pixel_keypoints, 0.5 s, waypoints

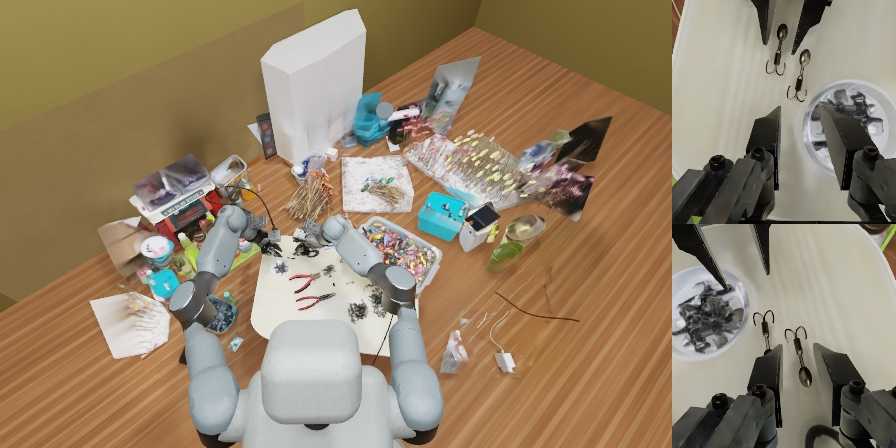R -169 116 1556, -58 34 74, 24 -80 55, 22. L -228 120 1529, 46 46 76, 11 82 -57, 26. Camera 1370, 0 -57 -82

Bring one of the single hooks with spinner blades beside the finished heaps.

R476533510460549512462540508 L427525500445549502445539498
